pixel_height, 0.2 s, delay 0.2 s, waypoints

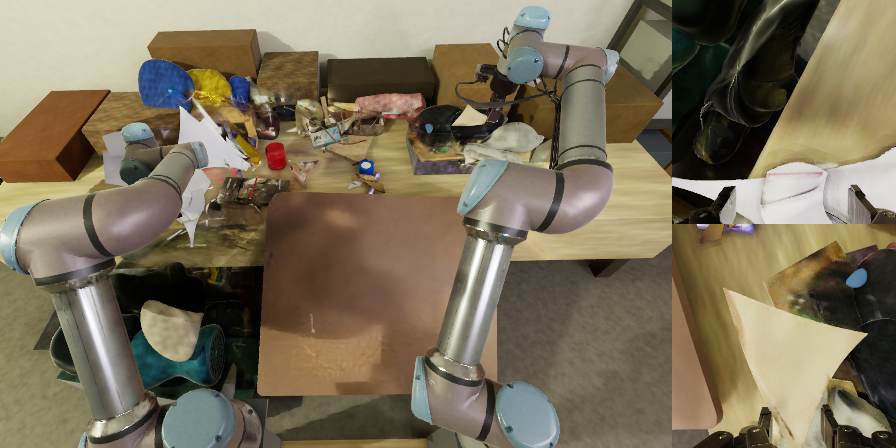R 476 630 931, 2 99 12, 32 -12 94, 42. L -576 870 779, 1 100 -6, -47 6 88, 88. Camera 922, -2 78 63, 100 2 0

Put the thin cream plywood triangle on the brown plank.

R496117304500500500460 L177209053499499500500
